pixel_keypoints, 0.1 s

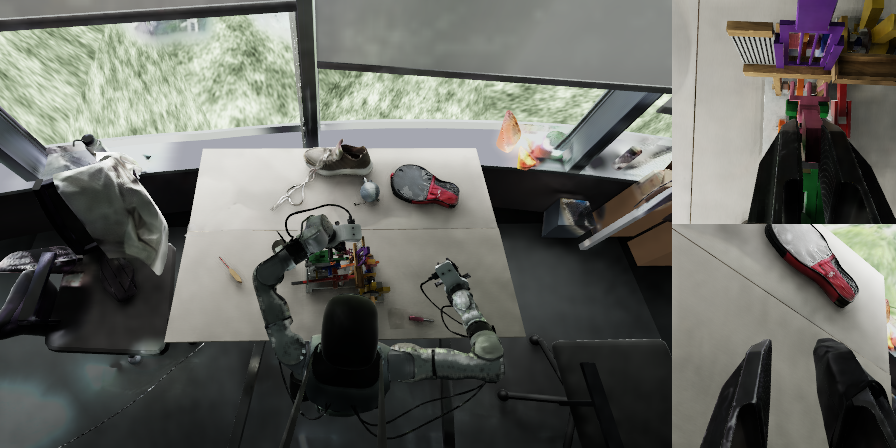R 334 124 1066, -12 -61 79, 83 -50 -26, 23. L 25 77 1043, 41 40 82, 6 89 -46, 9. Camera 1154, 2 -46 -89

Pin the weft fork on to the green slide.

R622604500602563499612556501 L491517503508542505509533501
